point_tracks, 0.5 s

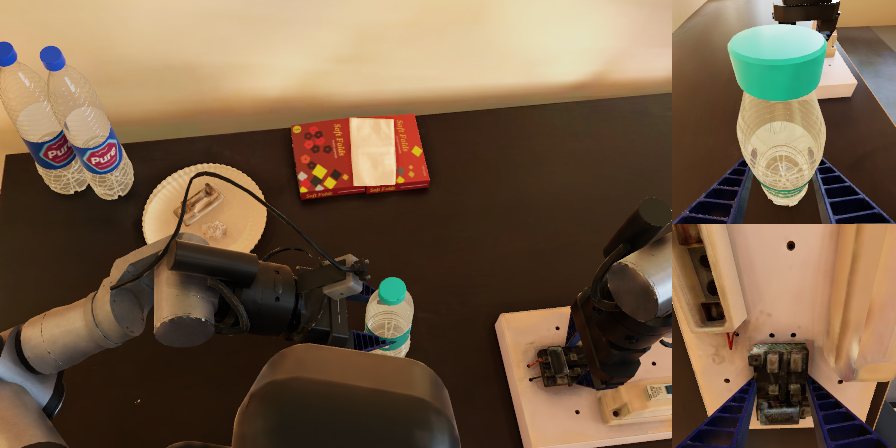R 326 188 974, 0 49 87, 13 86 -49, 48. L 68 127 946, 89 19 42, 5 87 -49, 52. Camera 994, 0 -49 -87
0: (606.2, 330.4, 0.870)
1: (569.6, 338.9, 0.991)
2: (584.3, 387.2, 0.958)
10: (305.1, 308.3, 0.896)
11: (390.2, 347.0, 0.928)
12: (385.7, 295.5, 0.963)

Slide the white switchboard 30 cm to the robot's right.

0: (608.9, 329.7, 0.870)
1: (569.6, 329.5, 0.998)
2: (589.4, 396.1, 0.951)
10: (304.9, 309.9, 0.899)
11: (390.9, 360.6, 0.923)
12: (384.3, 286.3, 0.975)
